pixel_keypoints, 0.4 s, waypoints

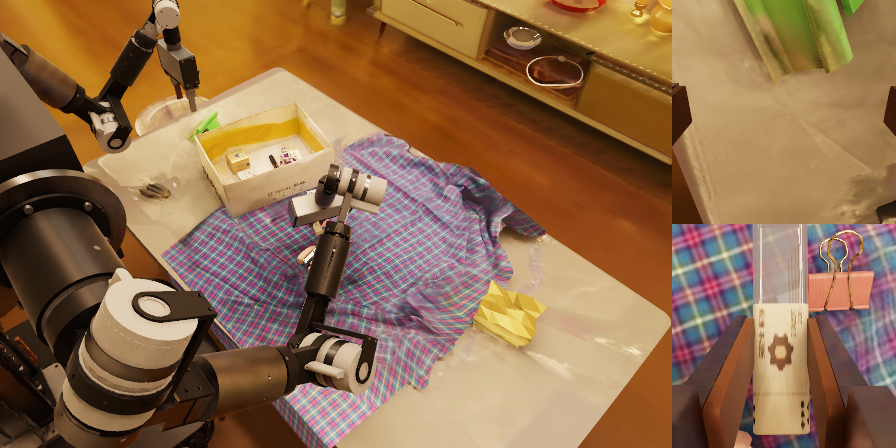R -51 -5 1293, -14 29 95, 94 -26 22, 18. L -430 -352 1500, -2 69 72, 63 57 -53, 74. Camera 1014, 0 -67 -75

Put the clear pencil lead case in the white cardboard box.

R472419450464444459473440455
